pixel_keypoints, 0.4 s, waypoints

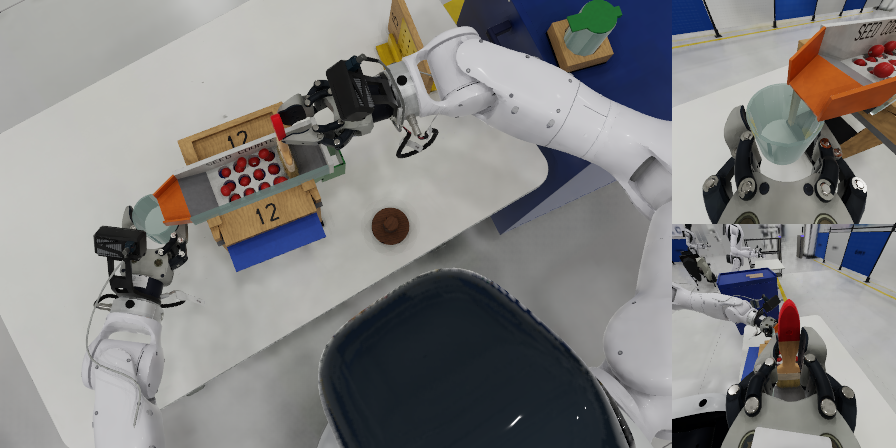R -65 -126 966, -95 30 1, -30 -94 18, 26. L -274 -17 1149, 14 -92 37, 99 12 -7, 75. Camera 1314, 0 -19 -98

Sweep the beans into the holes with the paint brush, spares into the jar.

R512331498428383500424363495 L309592500344488501310481499
